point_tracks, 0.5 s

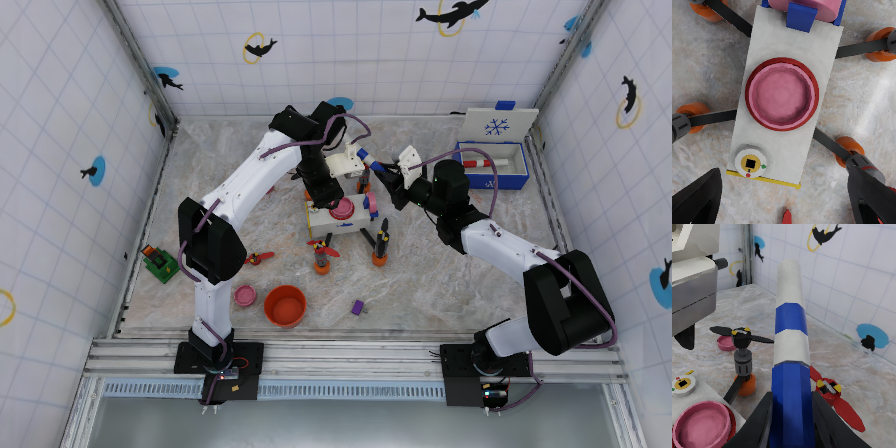R 104 -121 895, -70 -48 52, 67 -69 27, 19. L -19 -68 909, 23 41 89, 39 80 -46, 67. Camera 950, -2 -49 -87
0: (424.7, 194.1, 0.833)
1: (376.0, 176.6, 0.890)
2: (387.0, 165.3, 0.901)
10: (313.3, 166.9, 0.803)
11: (334.9, 209.1, 0.889)
12: (320.8, 180.6, 0.929)

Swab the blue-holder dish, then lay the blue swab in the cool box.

0: (434.8, 193.9, 0.838)
1: (400.3, 164.0, 0.909)
2: (407.5, 161.6, 0.915)
10: (319.1, 165.9, 0.811)
11: (341.1, 206.9, 0.898)
12: (326.2, 178.7, 0.938)
